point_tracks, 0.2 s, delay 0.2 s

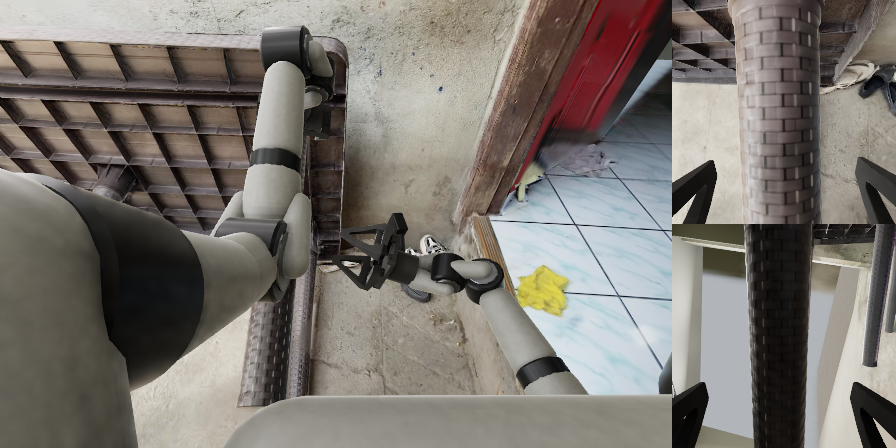R 12 44 605, -95 -31 3, -16 57 81, 89. L -86 -187 675, -15 18 97, 99 9 13, 89. Base. Camera 1138, 0 -70 -71
0: (405.5, 268.7, 0.602)
1: (348.2, 231.6, 0.561)
2: (337.6, 262.4, 0.649)
10: (295.0, 100.0, 0.559)
11: (320.2, 135.4, 0.683)
12: (266.2, 128.5, 0.668)
base: (0.000, 0.000, 0.000)

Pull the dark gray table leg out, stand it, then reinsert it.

0: (376.1, 265.0, 0.585)
1: (312.7, 229.0, 0.547)
2: (309.4, 261.2, 0.636)
10: (288.0, 113.7, 0.574)
11: (316.2, 148.0, 0.695)
12: (263.2, 143.5, 0.685)
